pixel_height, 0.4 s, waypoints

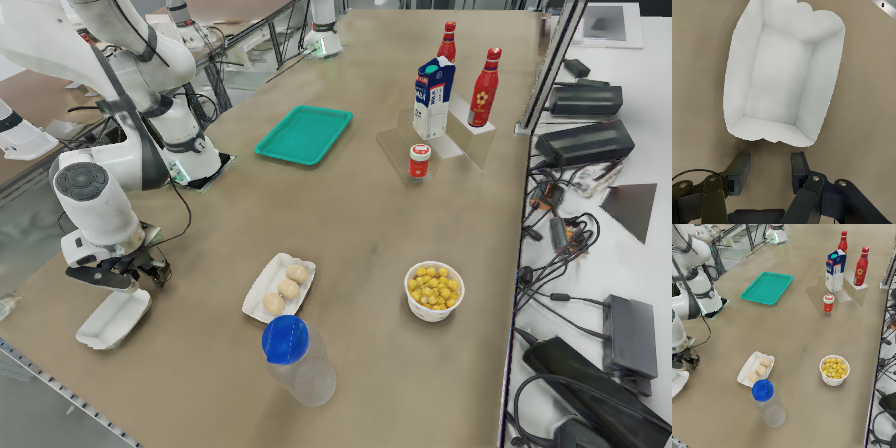R -547 616 385, -31 95 6, -94 -32 13, 44. Camera 642, -9 76 65, 99 11 0

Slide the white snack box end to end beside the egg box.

R130279026500449486521
